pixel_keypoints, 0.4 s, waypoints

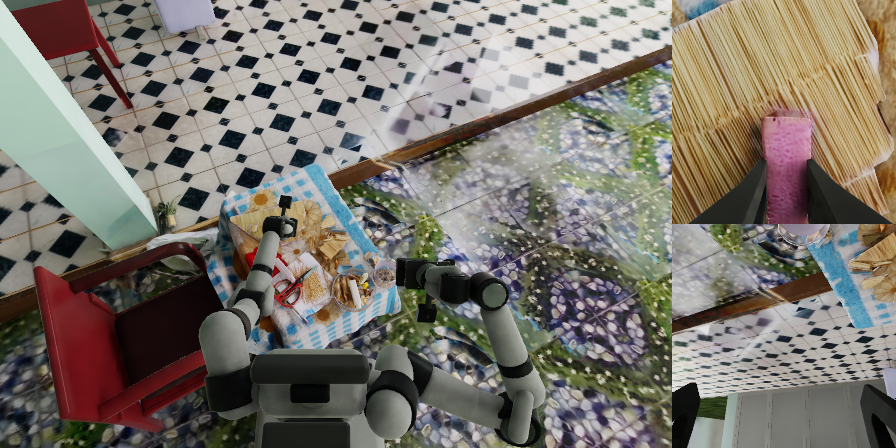R 209 109 948, 0 -9 100, -100 -3 0, 89. L -183 7 1427, 7 -2 100, 99 14 -6, 20. Camera 1267, 2 -50 -87

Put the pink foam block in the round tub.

L444502487456502488449500488
